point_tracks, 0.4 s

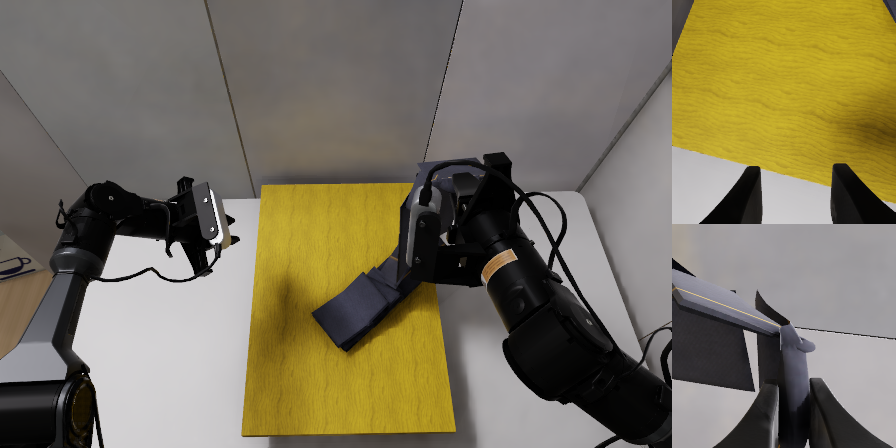R 143 -42 541, -13 -63 77, -5 -77 -64, 12. L -178 11 789, 59 13 80, 28 89 -35, 29. Camera 941, 0 -53 -85
0: (503.4, 259.2, 0.449)
1: (459.5, 198.5, 0.551)
2: (462.7, 176.0, 0.531)
10: (166.7, 220.8, 0.693)
11: (232.5, 243.8, 0.780)
12: (226.6, 217.4, 0.797)

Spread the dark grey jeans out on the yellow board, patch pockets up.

0: (475.7, 244.6, 0.443)
1: (437.2, 173.3, 0.535)
2: (439.3, 159.2, 0.520)
10: (167.7, 220.9, 0.695)
11: (233.6, 245.6, 0.780)
12: (228.2, 218.8, 0.798)
